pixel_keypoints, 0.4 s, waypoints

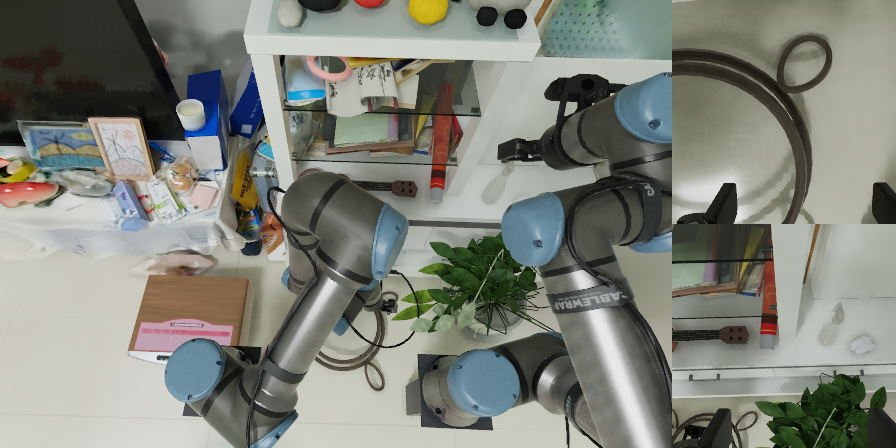R 360 -121 718, 3 0 100, 100 5 -3, 87. L 127 280 1245, 20 47 86, 96 7 -27, 87. Camera 1426, 0 -47 -88

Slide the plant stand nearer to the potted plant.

L536637524556656521525648521
